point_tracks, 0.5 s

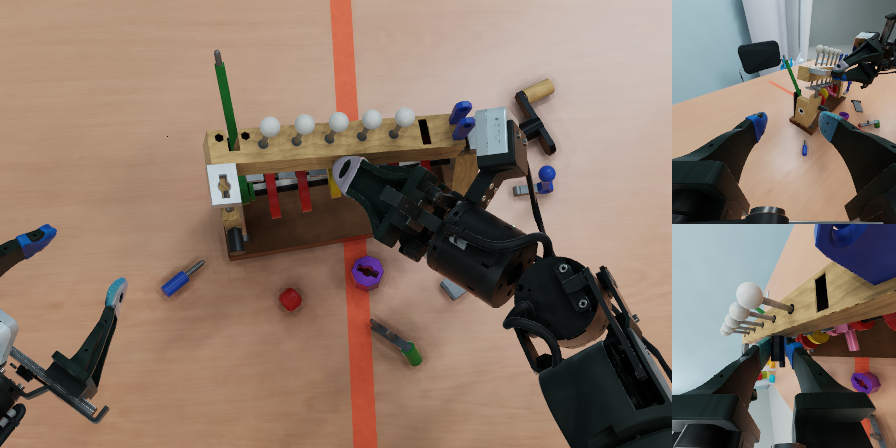R 12 -38 831, -76 -48 44, 39 21 90, 14. L -189 31 793, 57 -75 34, 82 57 -10, 59. Camera 918, 0 -30 -95
0: (478.4, 252.3, 0.778)
1: (343.0, 169.5, 0.816)
2: (359.8, 180.6, 0.846)
10: (-32.2, 397.0, 0.752)
11: (121.9, 296.5, 0.789)
12: (36.8, 234.9, 0.797)

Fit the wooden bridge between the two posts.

0: (484.2, 251.4, 0.781)
1: (352.7, 172.3, 0.826)
2: (362.7, 178.5, 0.844)
10: (-32.4, 397.0, 0.752)
11: (122.0, 296.9, 0.789)
12: (36.2, 234.6, 0.797)
